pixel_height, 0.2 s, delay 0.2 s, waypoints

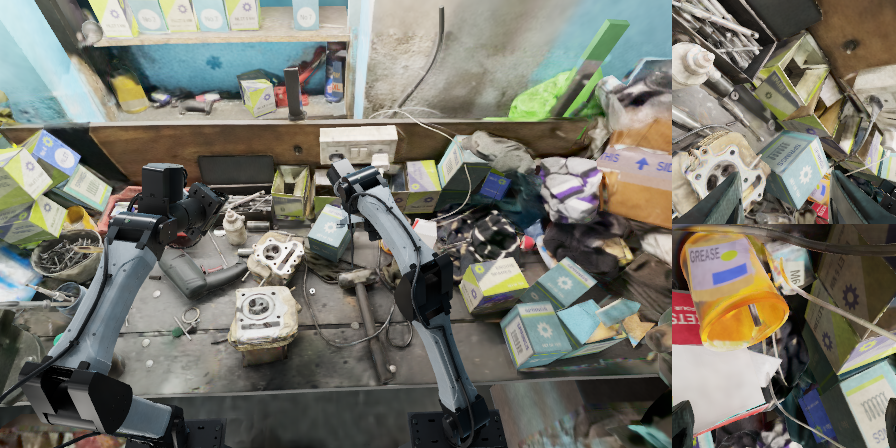R 148 803 586, 53 76 38, -13 -37 92, 97. L -248 674 511, 27 66 70, 57 -70 43, 43. Camera 965, 1 82 57, 100 -1 0

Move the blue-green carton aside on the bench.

R376209193524523532501 L218205291500500500501
